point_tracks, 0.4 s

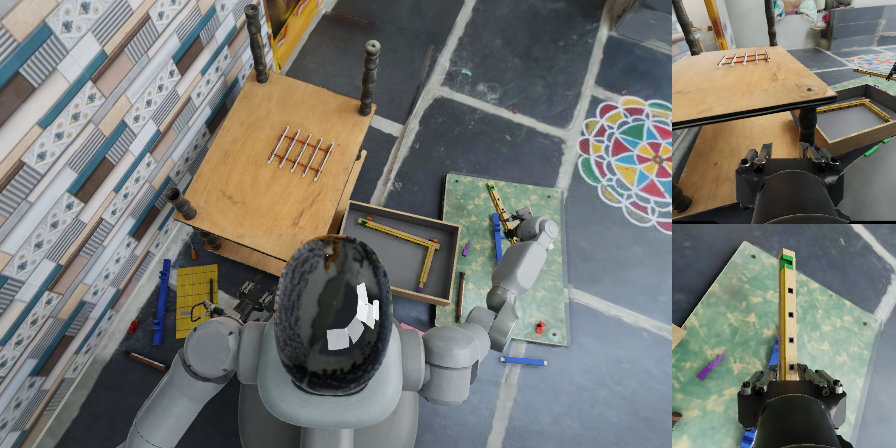R 648 26 1491, 14 0 99, 93 -33 -13, 30. L -205 167 1234, 39 -52 76, 86 50 -10, 41. Camera 1533, 2 -36 -93
0: (520.0, 231.4, 1.372)
1: (503.1, 233.1, 1.494)
2: (516.3, 228.7, 1.488)
10: (248.0, 304.3, 1.143)
11: (278.0, 283.1, 1.231)
12: (261.2, 272.9, 1.237)

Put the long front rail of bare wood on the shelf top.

0: (512.1, 223.5, 1.352)
1: (495.0, 225.7, 1.472)
2: (499.9, 223.2, 1.472)
10: (244.0, 302.2, 1.120)
11: (278.2, 283.7, 1.202)
12: (263.5, 270.4, 1.207)
